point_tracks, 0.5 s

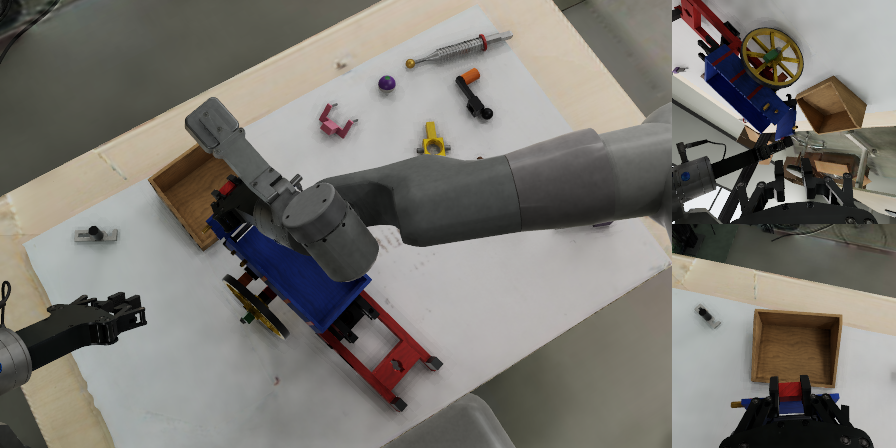R -132 -41 932, -50 -20 84, 67 -70 23, 20. L -229 88 809, 52 -26 82, -85 -10 51, 17. Camera 1038, 0 -31 -95
0: (271.1, 208.9, 0.831)
1: (217.9, 201.8, 0.927)
2: (240.6, 179.6, 0.936)
10: (26.6, 349.9, 0.712)
11: (110.1, 303.1, 0.819)
12: (134.3, 308.4, 0.800)

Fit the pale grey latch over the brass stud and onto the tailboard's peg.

0: (292.3, 228.7, 0.839)
1: (231.5, 205.4, 0.925)
2: (246.7, 190.4, 0.931)
10: (27.1, 350.1, 0.712)
11: (110.3, 303.2, 0.819)
12: (134.8, 308.5, 0.800)
